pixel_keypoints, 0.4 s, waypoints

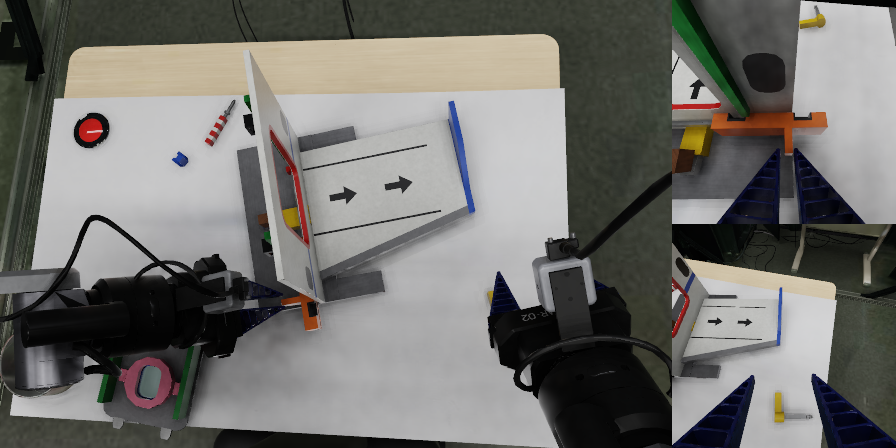R 203 51 637, -8 -57 82, 97 -25 -7, 58. L -78 103 801, 82 -2 56, 17 96 -23, 16. Camera 856, -13 -21 -97

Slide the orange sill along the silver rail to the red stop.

R736698499652585500729557500 L359702511449675500444645490
